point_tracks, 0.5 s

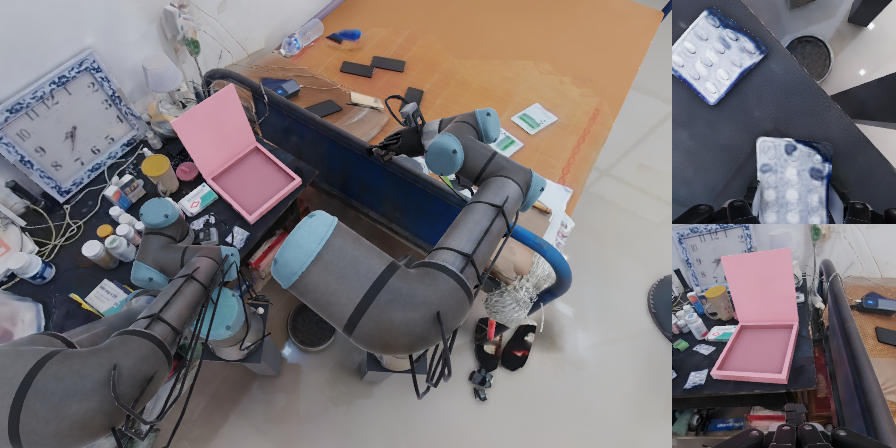R 95 -195 981, -71 3 70, 52 -65 55, 1. L -401 118 1097, -2 47 88, 19 87 -46, 59. Camera 1042, 2 -47 -88
0: (410.4, 142.4, 0.897)
1: (370.0, 152.8, 0.975)
2: (373.6, 148.6, 0.987)
10: (187.1, 247.0, 0.991)
11: (201.2, 276.2, 1.078)
12: (200.5, 251.7, 1.115)

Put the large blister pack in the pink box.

0: (410.5, 142.3, 0.896)
1: (370.1, 152.7, 0.975)
2: (373.7, 148.5, 0.986)
10: (193.0, 225.0, 0.964)
11: (206.6, 249.0, 1.064)
12: (207.8, 236.4, 1.081)
